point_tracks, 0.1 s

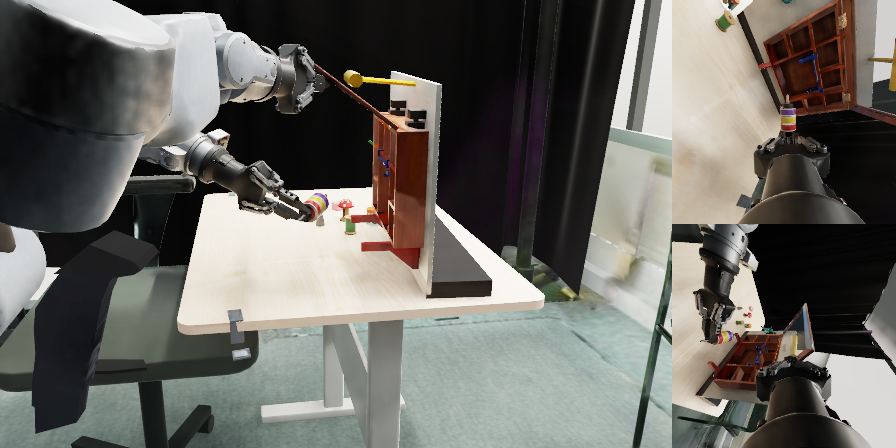R -16 -213 900, 46 -13 88, 6 -98 -18, 0. L -53 -16 983, 87 47 -14, 34 -77 -54, 17. Camera 406, 0 -95 -30
0: (283.6, 78.2, 0.794)
1: (325.2, 91.8, 0.901)
2: (326.0, 78.4, 0.898)
10: (243.6, 181.3, 1.000)
11: (307.7, 205.9, 0.973)
12: (300.9, 223.1, 0.993)

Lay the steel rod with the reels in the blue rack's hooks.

0: (283.5, 78.5, 0.794)
1: (325.1, 91.9, 0.901)
2: (325.9, 78.6, 0.898)
10: (254.6, 182.3, 1.008)
11: (323.0, 195.6, 0.999)
12: (320.4, 206.1, 1.008)
